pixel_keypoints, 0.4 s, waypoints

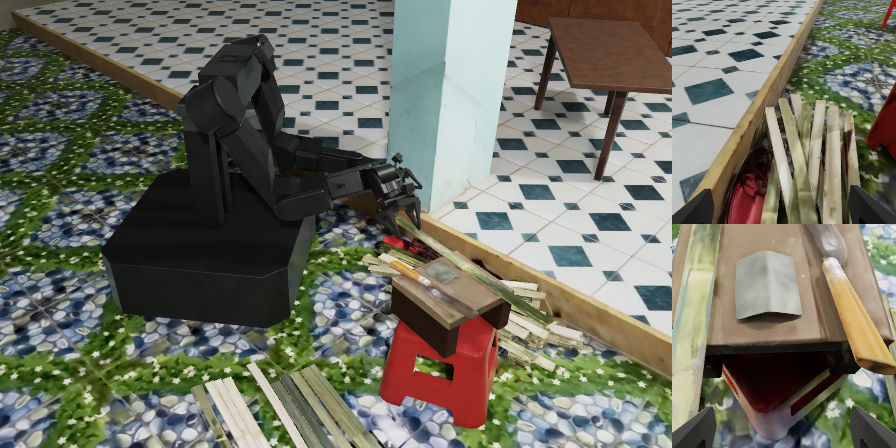R 199 15 1703, 40 89 -21, -86 28 -43, 69. L 262 -110 2053, 84 44 -32, -52 48 -71, 69. Base. Camera 1412, 0 -83 -56

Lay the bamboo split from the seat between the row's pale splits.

R553451500585500501557516499 L547429500571461498584441502 B520503506
